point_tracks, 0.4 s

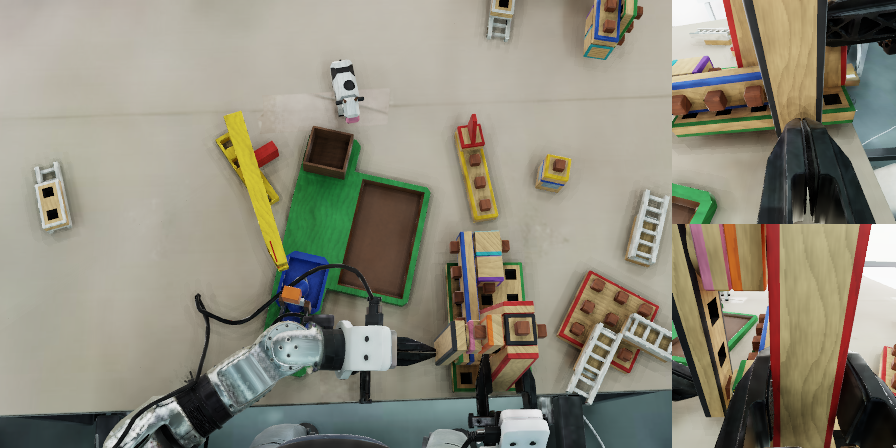R 189 152 840, -2 -95 30, 100 -2 -1, 31. L 108 154 872, 97 7 23, -2 98 -21, 2. Camera 928, 0 -31 -95
0: (510.3, 468.2, 0.803)
1: (478.6, 357.9, 0.840)
2: (523.6, 357.1, 0.840)
10: (328.3, 350.6, 0.845)
11: (426.9, 363.1, 0.870)
12: (426.8, 344.7, 0.875)

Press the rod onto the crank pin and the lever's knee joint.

0: (506.9, 470.2, 0.803)
1: (486.6, 359.8, 0.840)
2: (504.0, 359.1, 0.840)
10: (336.4, 351.8, 0.843)
11: (435.1, 364.7, 0.867)
12: (435.1, 346.6, 0.872)
